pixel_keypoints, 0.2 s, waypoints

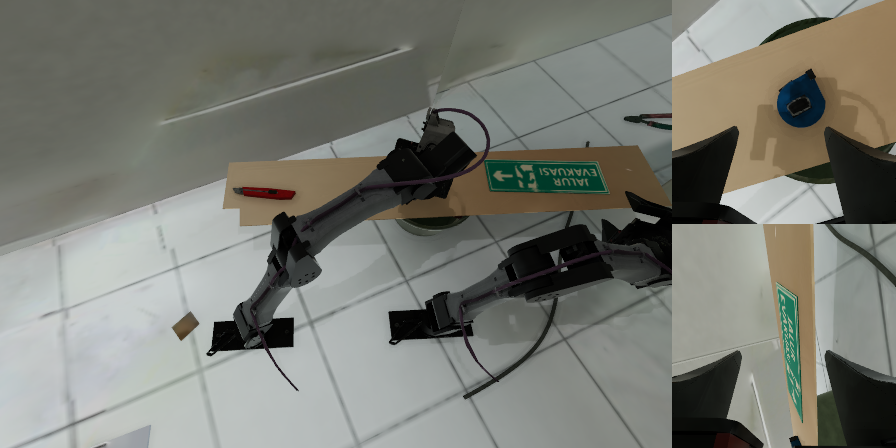R 669 -32 819, 33 -64 69, -7 71 70, 86. L 190 -114 826, 19 -38 91, 96 27 -8, 86. Camera 945, -2 -46 -89

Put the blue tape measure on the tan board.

R795532500798452497768505503 L582445462606428461558412468
